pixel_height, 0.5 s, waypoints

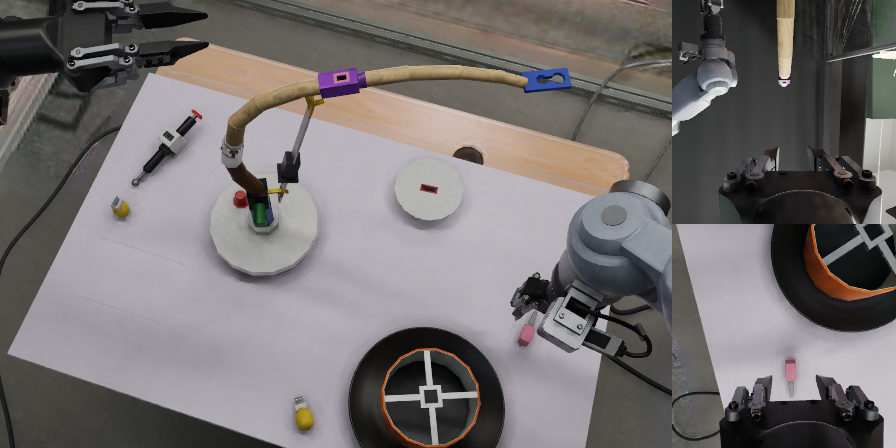R 266 912 239, -3 100 -1, -87 -2 50, 50. L -128 520 411, 99 -1 12, -12 2 99, 32. Camera 983, 0 92 39, 100 0 0

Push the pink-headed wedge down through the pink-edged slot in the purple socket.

R538327068501496497501 L196030465500500500501
